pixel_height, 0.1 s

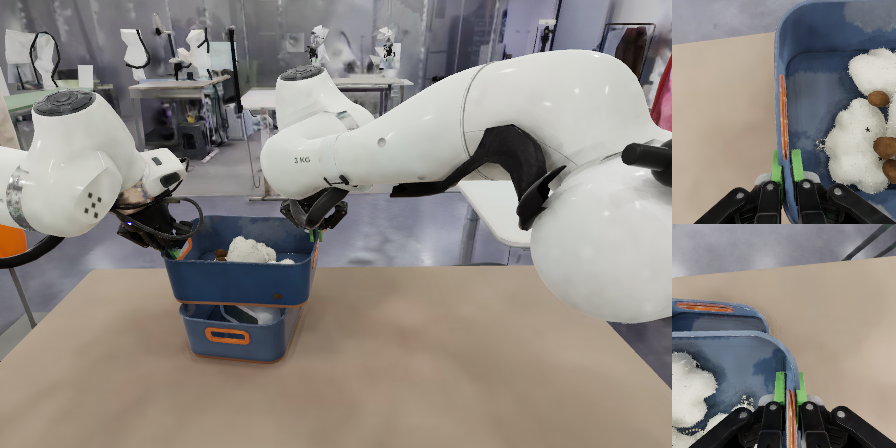R -41 375 749, 2 94 33, 100 0 -6, 6. L -313 373 677, 4 87 50, 100 0 -7, 5. Camera 554, 0 42 91, 100 0 0

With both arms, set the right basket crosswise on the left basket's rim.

R316232185501500500535 L170248189500500500534
